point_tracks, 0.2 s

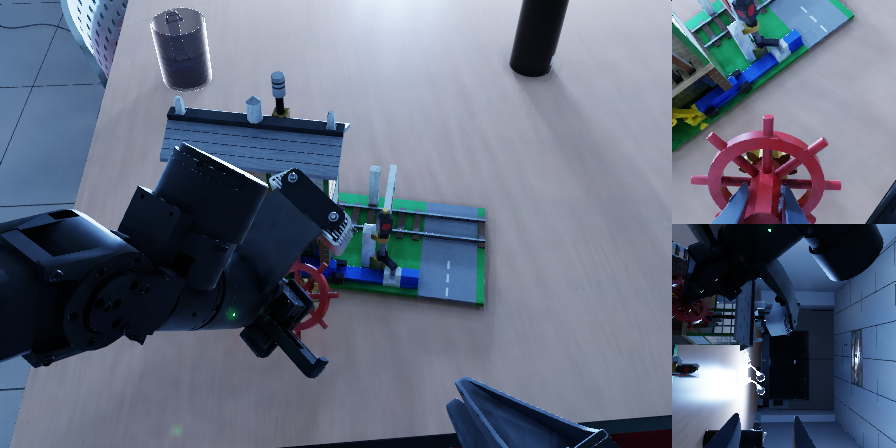R 82 111 409, -54 -65 54, 3 -66 -75, 24. L -42 62 587, 39 12 91, 66 65 -37, 16. Camera 601, 0 -70 -72
0: (626.2, 595.9, 0.344)
1: (466.0, 424.4, 0.426)
2: (479.6, 391.0, 0.393)
10: (209.6, 292.0, 0.477)
11: (301.0, 310.5, 0.580)
12: (274.5, 281.9, 0.593)

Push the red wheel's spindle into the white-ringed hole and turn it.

0: (640.9, 554.0, 0.359)
1: (473.9, 402.4, 0.437)
2: (497.4, 361.3, 0.407)
10: (212.2, 295.4, 0.504)
11: (293.7, 280.1, 0.612)
12: (279.2, 264.2, 0.616)
